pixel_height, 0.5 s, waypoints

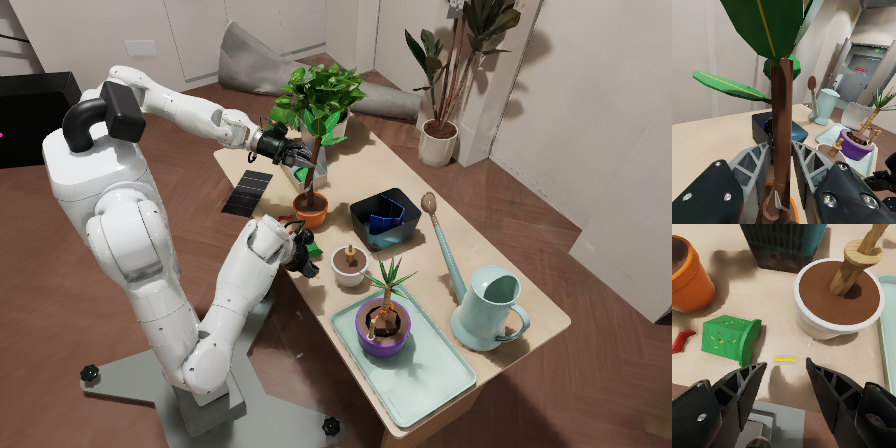R -74 1027 762, 37 86 34, 64 3 -77, 46. L -71 860 1016, 92 26 -30, -24 -25 -94, 20. Camera 1082, 0 74 67, 100 0 0

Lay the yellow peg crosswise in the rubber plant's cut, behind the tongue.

R308268049496502500501 L311164223500500500486
